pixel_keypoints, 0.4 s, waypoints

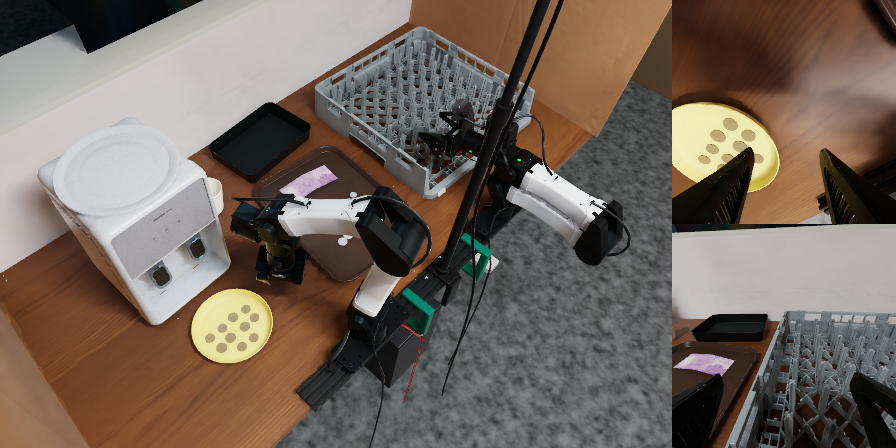R 253 -254 1371, -78 -46 44, 63 -61 48, 93. L -120 129 1193, -5 59 81, 99 12 -3, 49. Camera 1134, 1 -60 -80

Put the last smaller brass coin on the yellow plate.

R637381500585372500608338500 L445535492460583493427576490
